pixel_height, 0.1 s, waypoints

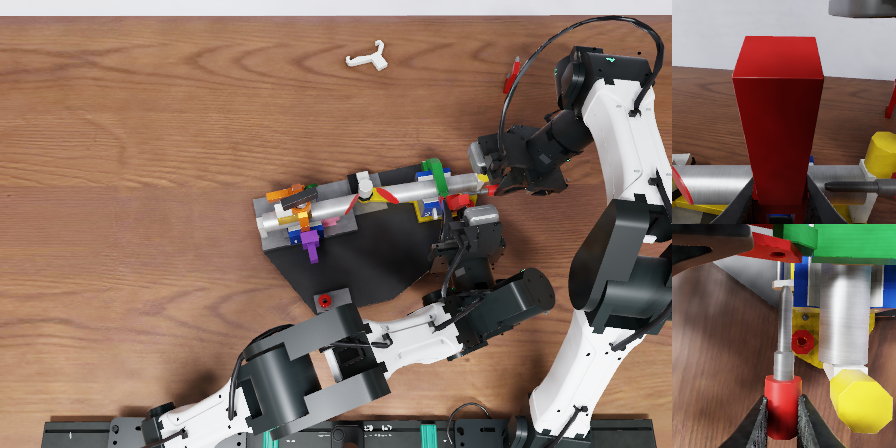R 256 797 332, -39 91 -15, -16 9 98, 15. L 176 785 295, -16 13 98, 99 0 16, 19. Camera 908, 0 95 32, 100 0 0

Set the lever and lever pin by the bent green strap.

R499187108500499500485 L452206124501500501481
